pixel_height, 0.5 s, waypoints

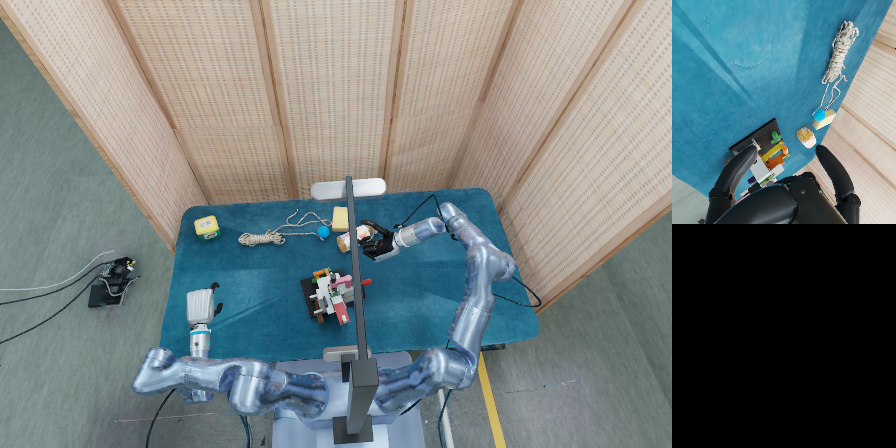R 65 1048 647, -63 -8 77, -24 97 -9, 87, tips -41 83 131, -51 152 137, -52 87 95, -55 85 65, -70 83 53. L -403 1200 491, 46 69 56, -12 -57 81, 51, tips 25 94 124, 45 132 141, 38 76 82, 48 74 63, 62 70 51. Camera 1406, -1 84 54, 100 1 0

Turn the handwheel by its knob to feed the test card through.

R367243317550457485507t500500500i500500500 L219296206500500500501t500500500i500499500l500500500
